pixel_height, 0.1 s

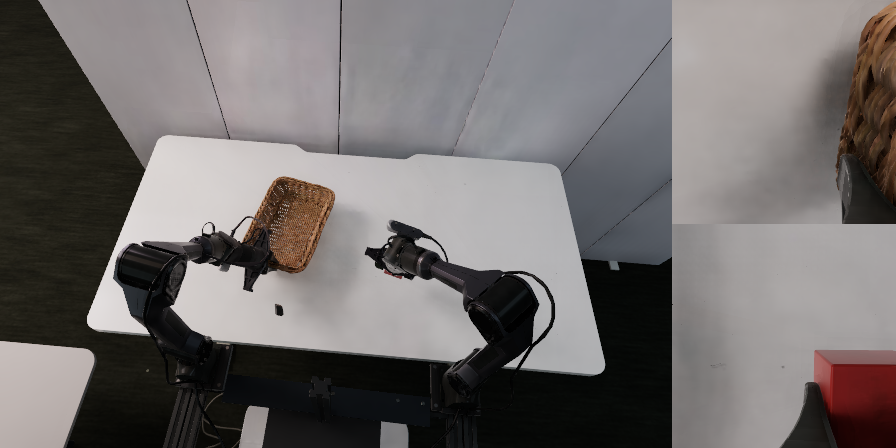R 172 994 451, 12 95 30, 92 1 -38, 49. L -161 1033 469, 42 88 20, 29 -34 90, 12. Camera 1116, 1 87 50, 100 -1 0

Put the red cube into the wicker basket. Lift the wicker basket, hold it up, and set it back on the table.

R390255165503492501458 L272260107502501499488
